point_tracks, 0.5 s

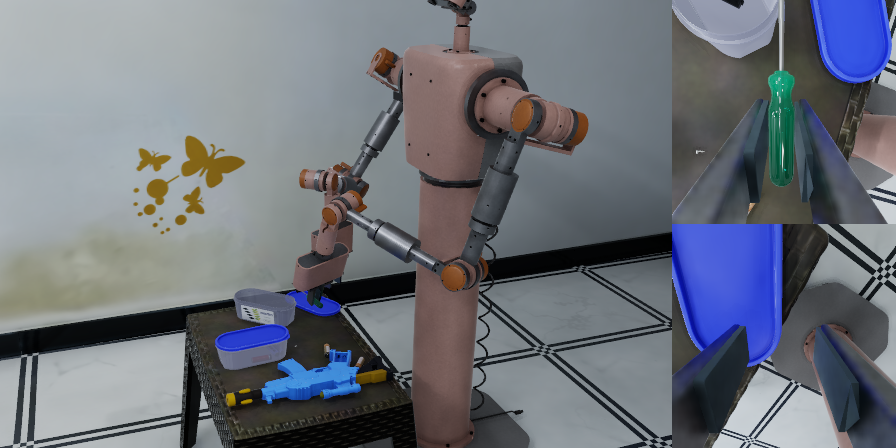R -10 159 2097, 0 94 34, 65 -26 71, 37. L -57 194 1933, -16 74 65, 80 -29 53, 13. Camera 941, 0 -94 -34
0: (332.4, 240.9, 2.056)
1: (325.8, 283.8, 2.077)
2: (339.1, 277.4, 2.118)
10: (320.9, 266.0, 1.855)
11: (319.1, 296.3, 1.942)
12: (308.7, 300.7, 1.924)

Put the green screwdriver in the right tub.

0: (332.5, 240.9, 2.056)
1: (326.0, 283.7, 2.077)
2: (339.1, 277.4, 2.117)
10: (297.5, 263.1, 1.890)
11: (289.6, 291.7, 1.976)
12: (285.0, 295.5, 1.962)
